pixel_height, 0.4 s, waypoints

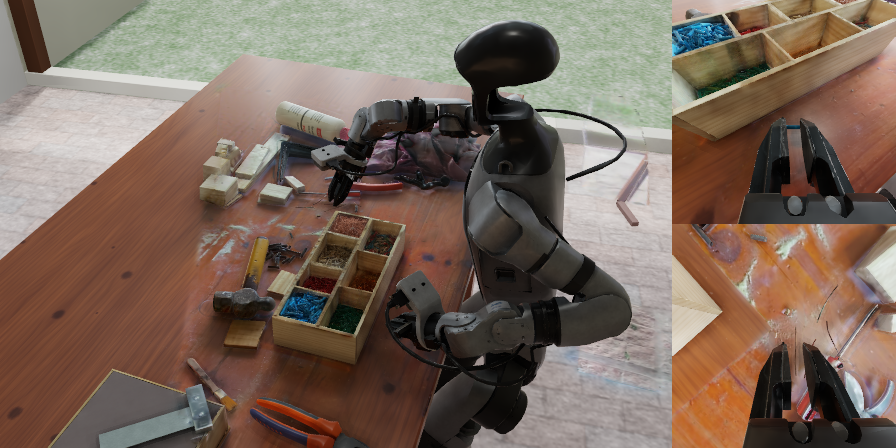R -5 809 1183, -40 89 -24, -50 1 87, 14. L 96 800 810, -54 51 67, 78 -1 63, 13. Camera 837, 0 59 80, 100 0 0

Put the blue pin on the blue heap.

R334199028500500500499 L360301097514503512487
